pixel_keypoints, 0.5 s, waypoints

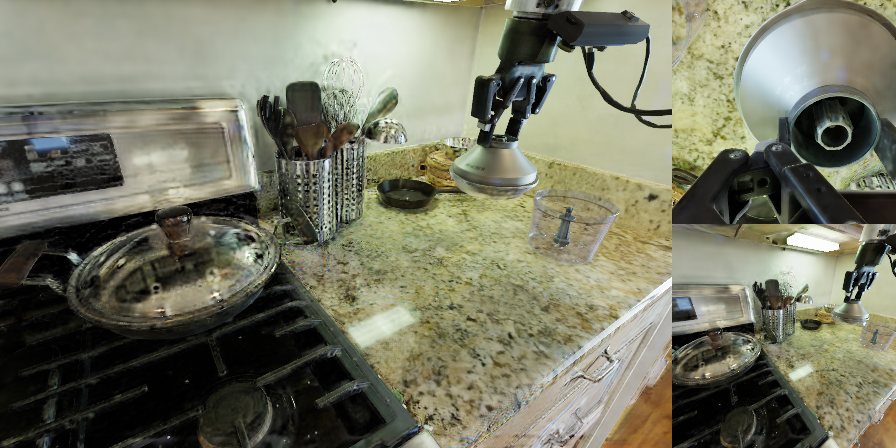R 260 -138 529, -4 82 57, -90 21 -37, 56. Camera 355, 0 -89 -46

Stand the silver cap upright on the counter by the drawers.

R595285477583404469568411482
